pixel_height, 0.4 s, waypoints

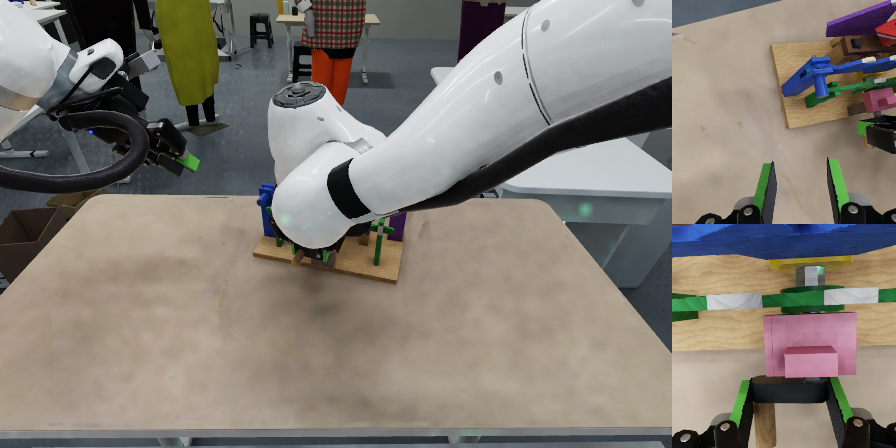R -38 486 546, 2 97 26, 97 5 -25, 56. L -260 322 583, 54 78 33, 83 -43 -36, 41. Camera 557, 1 61 80, 100 -2 0

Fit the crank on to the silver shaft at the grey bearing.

R313248071500500500460 L183166235500500500499
